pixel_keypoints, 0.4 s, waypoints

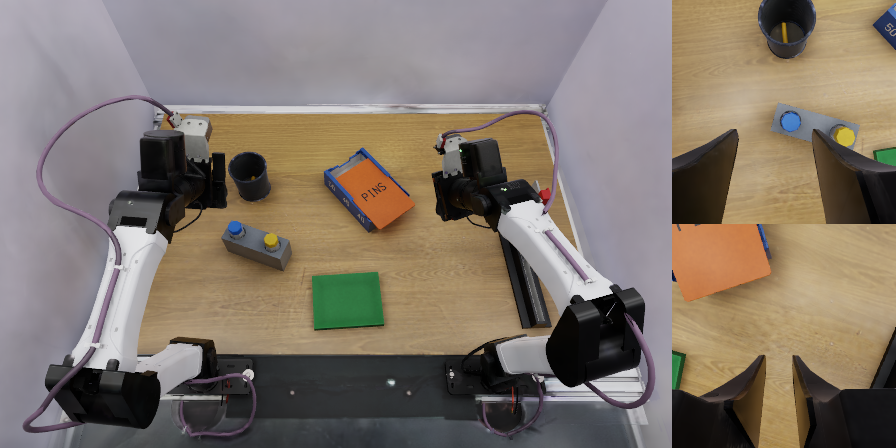R 232 -40 952, -22 -14 97, 94 -31 17, 22. L -249 -71 862, 7 -36 93, 100 8 -5, 59. Camera 979, -1 -49 -87

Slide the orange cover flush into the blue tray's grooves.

R594486599561489584568482582 L350475501395448501352444501
